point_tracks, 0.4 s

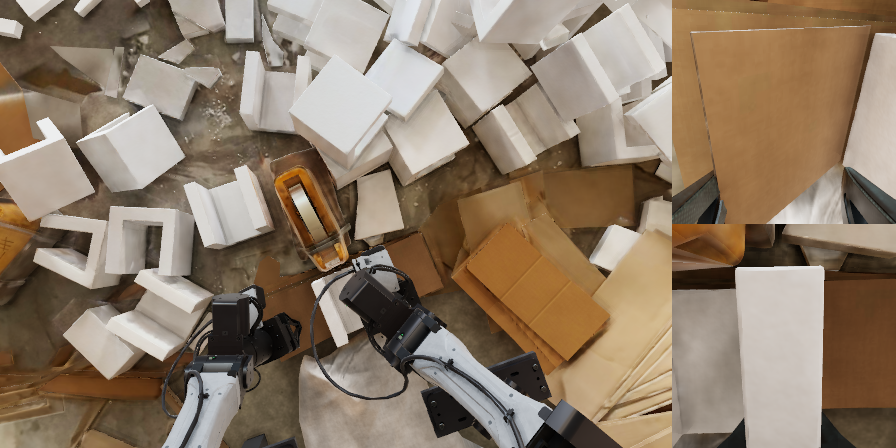R 79 126 869, -10 -14 98, 92 -39 4, 19. L -100 204 896, 36 -4 93, 83 -44 -34, 60. Camera 970, 0 -8 -100
0: (394.3, 314.7, 0.751)
1: (369.8, 297.1, 0.868)
2: (389.4, 288.7, 0.870)
10: (248.7, 350.7, 0.784)
11: (299.8, 324.6, 0.882)
12: (265.8, 340.3, 0.909)

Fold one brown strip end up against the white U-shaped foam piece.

0: (394.6, 315.8, 0.754)
1: (375.5, 295.9, 0.872)
2: (385.5, 291.7, 0.873)
10: (238.7, 354.4, 0.754)
11: (305.3, 322.3, 0.817)
12: (281.0, 331.0, 0.866)
